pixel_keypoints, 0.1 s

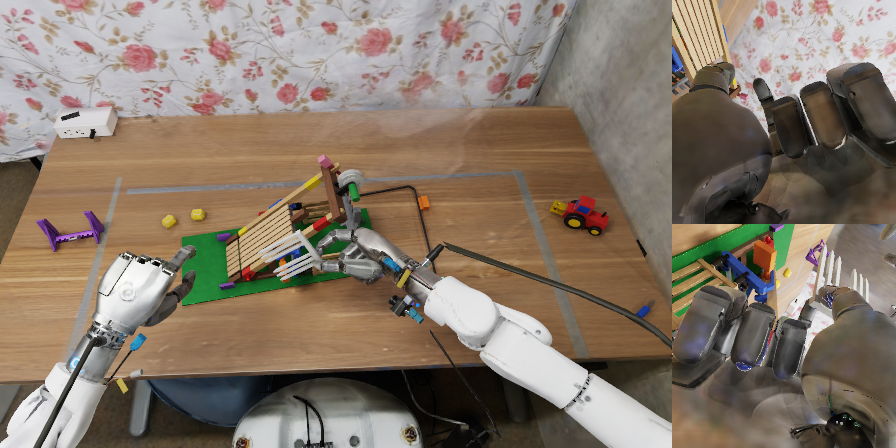R -37 63 803, -95 25 17, -1 55 -83, 5, tips -37 -158 234, -38 -170 235, -19 -148 138, 2 -149 134, 22 -157 126. L -248 69 767, 12 -29 95, 7 -95 -30, 23, tips -71 152 225, -69 183 225, -35 155 127, -17 158 124, 2 165 116. Camera 896, 0 -56 -83

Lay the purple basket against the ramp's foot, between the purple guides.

R544528500480547497479558503t500501500i500500500m500500500r500500500l500500500 L298607527328544525335581524t500500500i500500500
